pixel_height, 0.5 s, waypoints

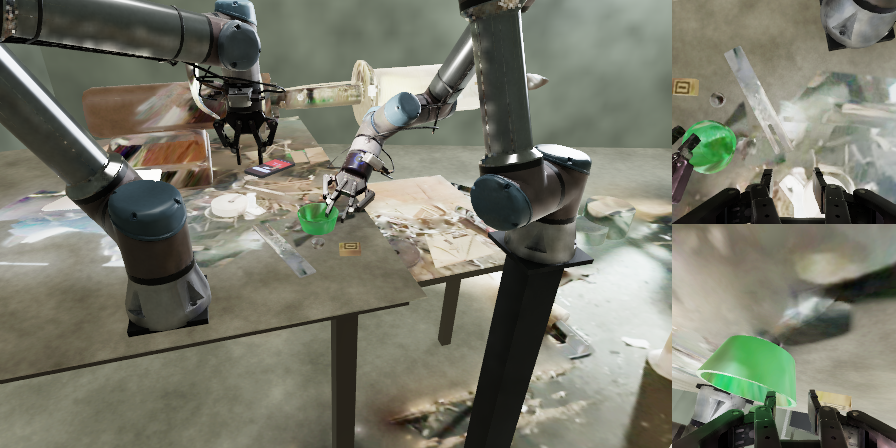R 0 527 958, -38 52 -77, 93 24 -29, 34. L -195 390 968, 0 100 -1, -100 0 -8, 42. Camera 876, 0 50 87, 100 0 0

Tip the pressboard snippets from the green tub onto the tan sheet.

R336203380500500500499 L250159486500500500501
